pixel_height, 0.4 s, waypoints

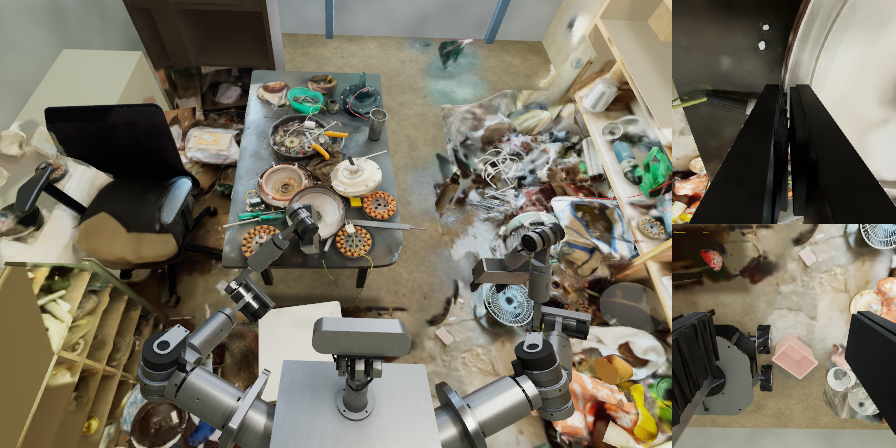R 498 1093 430, -2 100 -1, 100 2 -2, 72. L -49 1128 621, 17 96 23, -7 -22 97, 2. Camera 1202, 1 86 52, 100 -2 0

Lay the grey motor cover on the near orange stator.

R486287108500500500500 L330246087495538516498
